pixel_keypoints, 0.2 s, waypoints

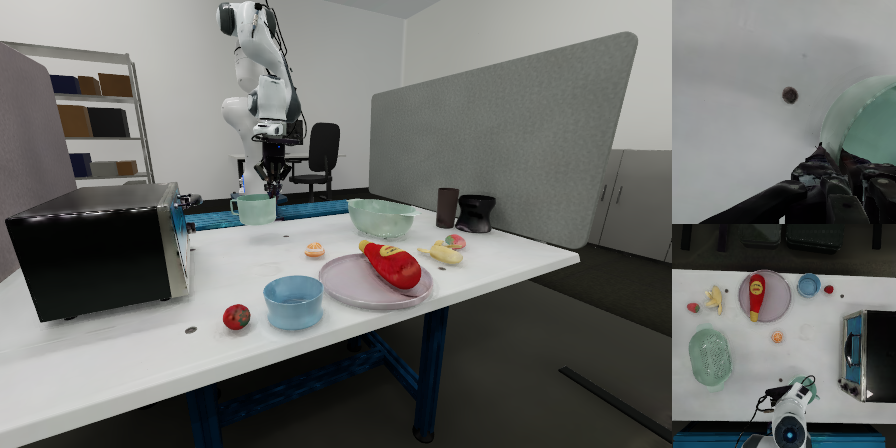R -218 -82 1008, -6 97 24, -78 10 -62, 4. Camera 325, 0 -96 -27

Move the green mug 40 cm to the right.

R428413491430466487427466494
